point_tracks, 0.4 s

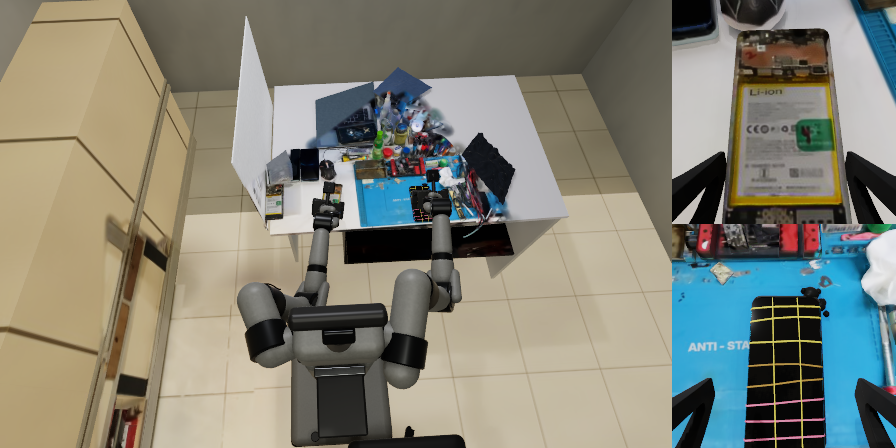R 345 -106 1416, -2 -22 98, 100 -5 1, 89. L -24 -75 1458, 11 -29 95, 99 14 -8, 75. Camera 1315, -1 -46 -89
0: (434.6, 201.5, 1.299)
1: (411.8, 197.1, 1.416)
2: (440.0, 195.8, 1.417)
10: (325.7, 212.7, 1.344)
11: (341.8, 206.5, 1.455)
12: (318.2, 203.3, 1.462)

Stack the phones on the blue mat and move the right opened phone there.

0: (434.6, 201.5, 1.299)
1: (411.7, 197.1, 1.416)
2: (440.2, 195.7, 1.417)
10: (332.1, 211.7, 1.342)
11: (343.7, 205.2, 1.453)
12: (330.4, 202.8, 1.458)
